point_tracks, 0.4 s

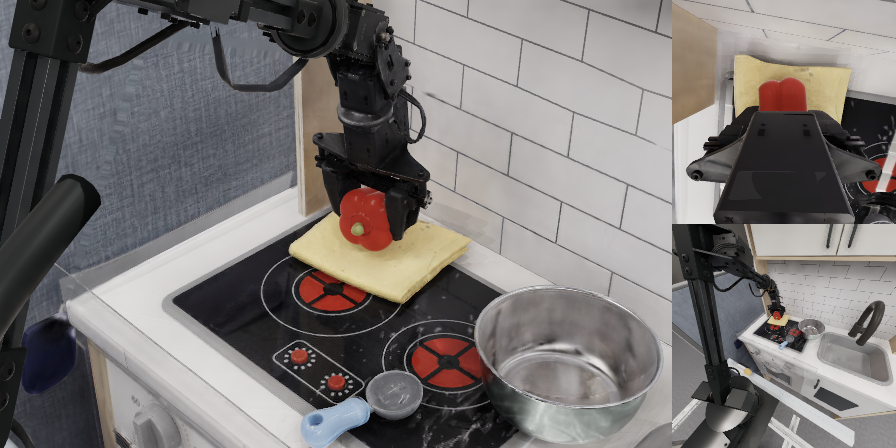R 30 -11 843, 10 74 67, 81 34 -49, 44. Camera 512, 0 -82 -57
0: (361.3, 81.7, 0.762)
1: (340.6, 196.3, 0.859)
2: (409.5, 223.8, 0.827)

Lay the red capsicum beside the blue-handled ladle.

0: (332.4, 87.9, 0.703)
1: (339.6, 218.7, 0.789)
2: (362.3, 228.0, 0.779)
